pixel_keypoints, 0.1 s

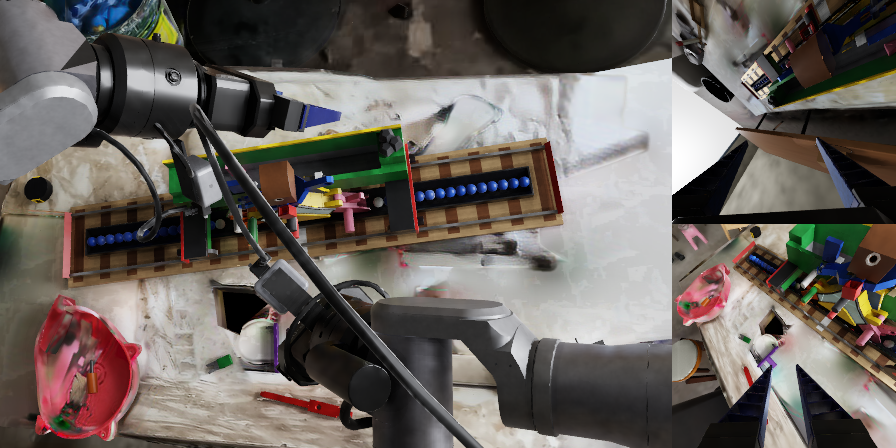R -43 117 780, -42 -5 91, 65 -72 27, 35. L -37 -130 708, 72 1 70, -66 -34 67, 102. Camera 855, -17 -26 -95

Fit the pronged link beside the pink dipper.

R487674483449684495468627489 L377301497436307500507346495
